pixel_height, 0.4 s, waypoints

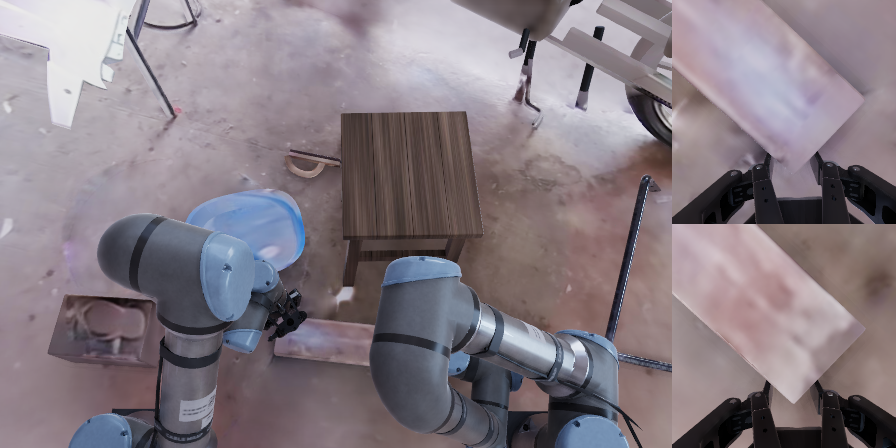R 202 1355 198, -5 100 7, 79 0 61, 46. L -162 1355 328, 6 100 -6, -79 1 -61, 45. Camera 1381, -1 91 41, 100 1 0

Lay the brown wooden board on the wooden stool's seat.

R420367030500500500480 L283319029500500500481
